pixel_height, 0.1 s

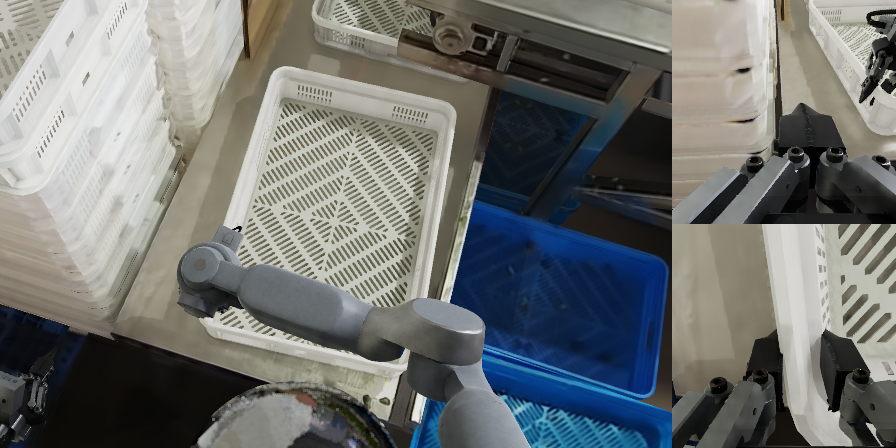R -169 1266 462, -15 97 20, 92 21 -33, 21. L -370 1109 317, 32 31 89, 94 0 -34, 0. Camera 1324, 5 89 44, 100 -6 0

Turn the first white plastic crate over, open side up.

R205302052499501500479 L056351216
